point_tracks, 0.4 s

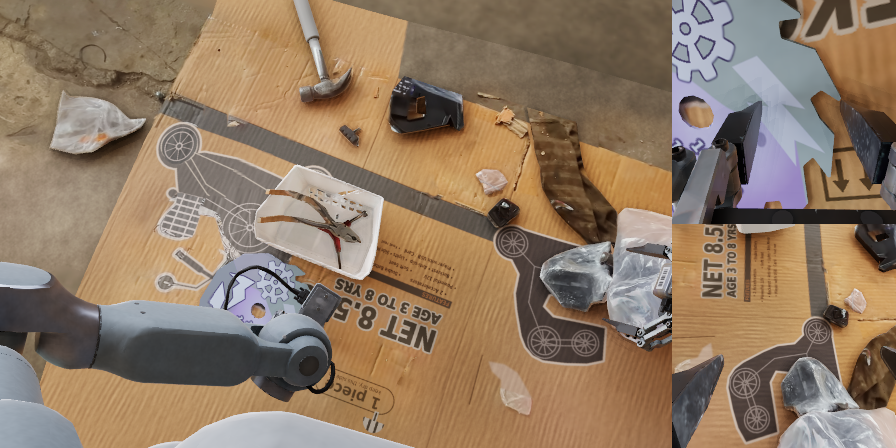R 380 82 962, -52 -12 85, 37 -92 10, 100. L -63 178 1191, -4 6 100, 85 53 0, 51. Camera 1197, 0 -33 -94
0: (699.8, 303.0, 0.861)
1: (600.9, 325.9, 0.956)
2: (629.9, 243.4, 0.968)
10: (297.5, 337.3, 1.071)
11: (316.7, 341.2, 1.190)
12: (281.0, 318.9, 1.191)

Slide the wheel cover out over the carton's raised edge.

0: (699.7, 303.1, 0.861)
1: (600.6, 326.3, 0.956)
2: (630.0, 243.1, 0.968)
10: (288.6, 334.8, 1.073)
11: (308.4, 338.9, 1.193)
12: (273.0, 316.8, 1.193)
